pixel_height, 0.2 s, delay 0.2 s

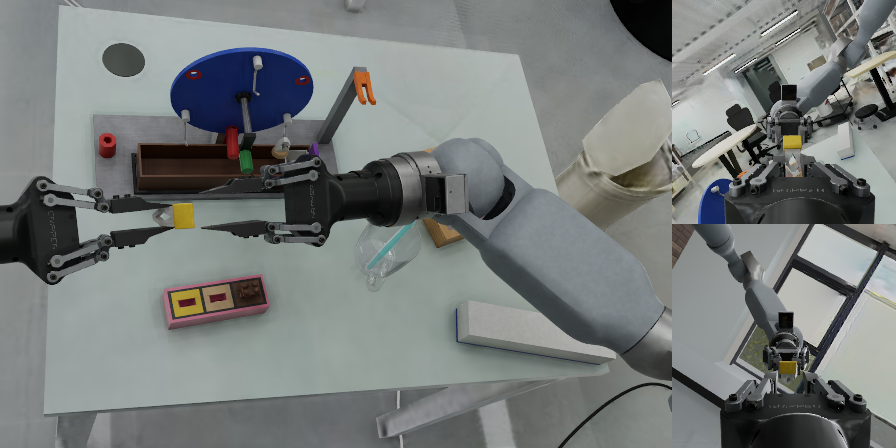R 67 588 296, -95 -8 -29, -22 -50 84, 30. L 24 596 286, 95 9 31, 23 49 -84, 18. Camera 880, 28 86 44, 95 -31 0

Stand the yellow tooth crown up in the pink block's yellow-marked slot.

R198214293499500501501 L165217284500500500485
